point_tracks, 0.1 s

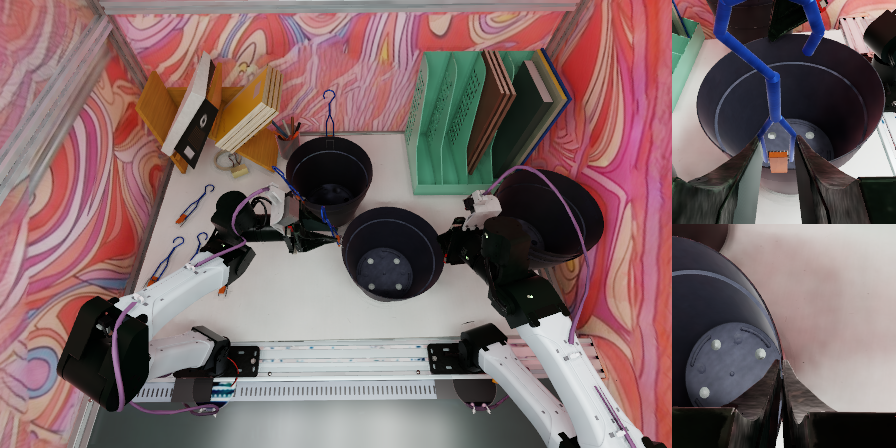R 243 30 744, -26 -50 83, 96 -7 26, 1. L -9 19 688, 100 -3 -3, 2 90 -44, 23. Camera 849, -1 -50 -86
0: (473.4, 269.1, 0.644)
1: (437.6, 237.5, 0.741)
2: (445.7, 236.7, 0.746)
10: (275.6, 234.7, 0.691)
11: (331.8, 242.3, 0.678)
12: (331.6, 223.9, 0.697)

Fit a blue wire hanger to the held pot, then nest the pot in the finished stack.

0: (472.9, 269.7, 0.646)
1: (437.2, 238.5, 0.743)
2: (444.9, 237.8, 0.748)
10: (278.2, 237.7, 0.701)
11: (333.6, 241.5, 0.694)
12: (333.6, 233.1, 0.703)
